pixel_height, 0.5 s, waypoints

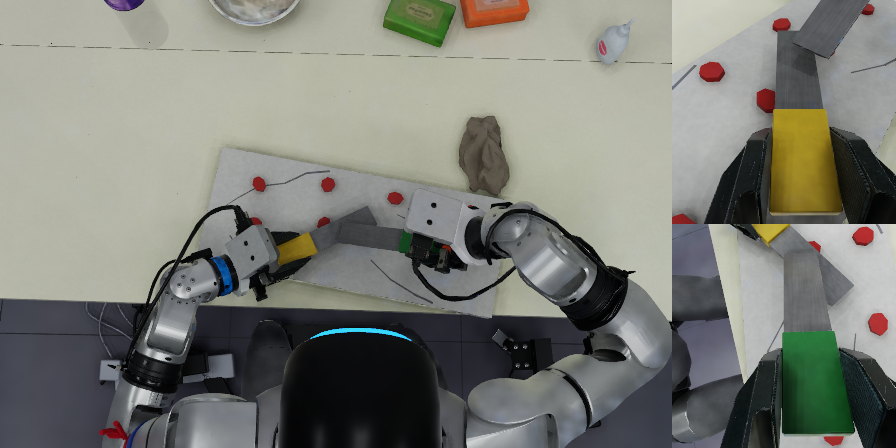R 101 806 141, -59 80 10, 27 8 96, 31. L -51 874 143, 82 43 37, 43 -4 -90, 31. Camera 921, 0 98 20, 100 0 0

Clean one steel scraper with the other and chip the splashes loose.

R415235125505500502469 L299245056505501499469
